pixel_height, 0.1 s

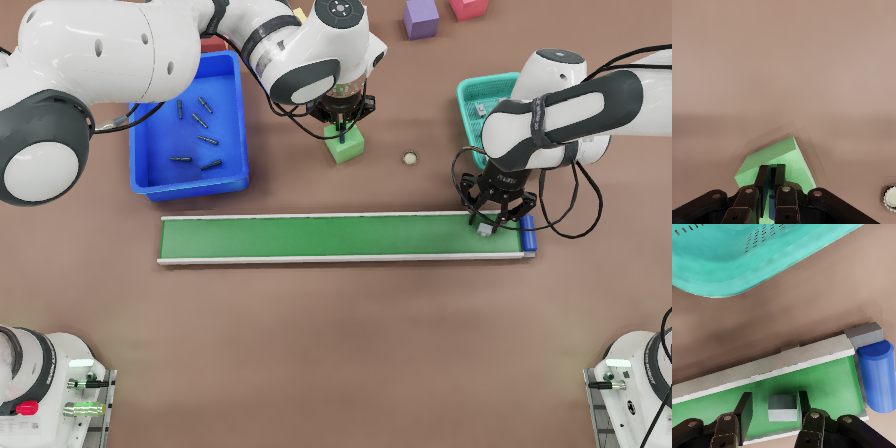R 265 993 360, -15 90 -41, 95 1 -33, 39. L -6 967 560, 0 100 6, 100 0 4, 8. Camera 1038, -2 94 34, 100 2 0

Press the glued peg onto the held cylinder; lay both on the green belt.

R487220058500500500500 L342126064499501500492
